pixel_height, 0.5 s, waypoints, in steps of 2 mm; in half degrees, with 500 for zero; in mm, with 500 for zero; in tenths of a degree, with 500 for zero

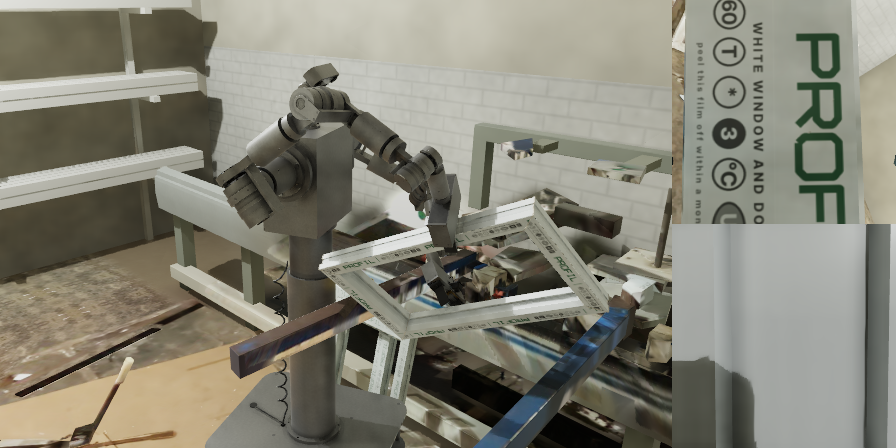R 283 540 1377, 30 83 47, 25 -54 80, 53. L 346 857 1615, 12 27 -95, -64 -71 -28, 81. Base. Camera 1840, 0 34 94, 100 0 0

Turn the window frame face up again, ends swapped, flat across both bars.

R452237652498499501460 L451302495500500500501 B500500500
